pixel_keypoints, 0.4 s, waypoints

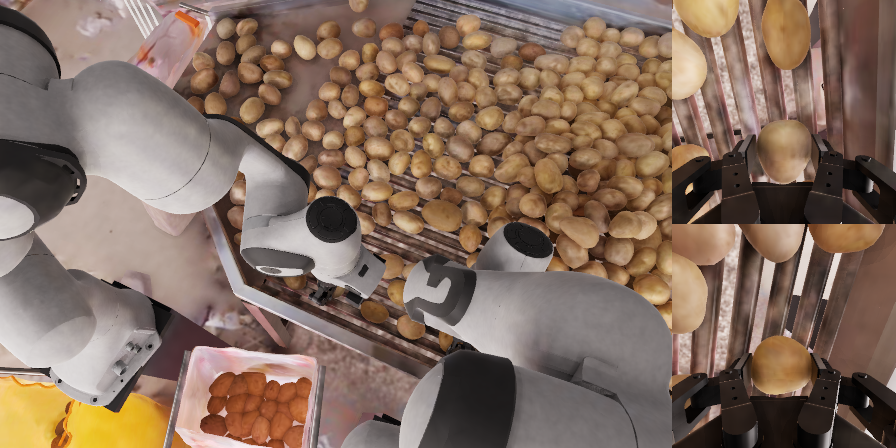R 225 213 929, -11 59 80, -22 77 -60, 51. L -3 117 973, 1 38 93, -54 78 -32, 47. Camera 995, 0 -36 -93

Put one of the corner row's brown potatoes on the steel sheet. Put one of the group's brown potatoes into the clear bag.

R633579408611619406610642430 L480454441478502456486485443
